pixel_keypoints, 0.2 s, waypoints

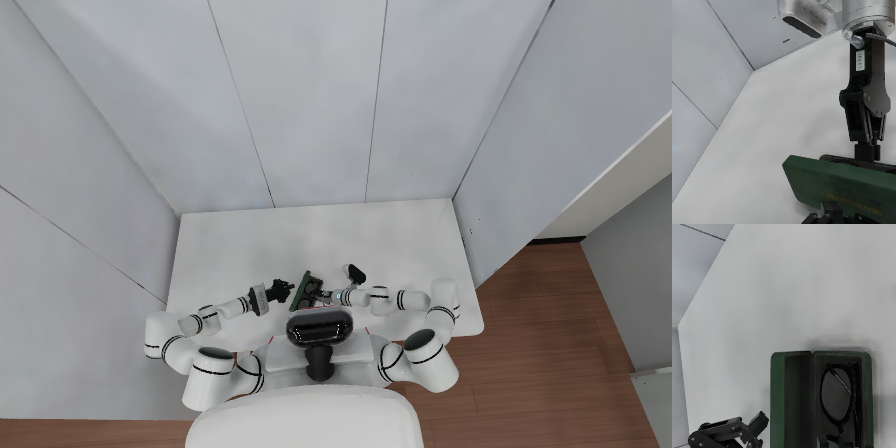R -88 272 1344, -69 12 72, 65 54 53, 13. L -169 235 1345, 72 -19 67, 23 97 3, 0. Camera 1363, -1 -48 -88

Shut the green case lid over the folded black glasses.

R504609490479605494483608489 L429608500456597500455589500
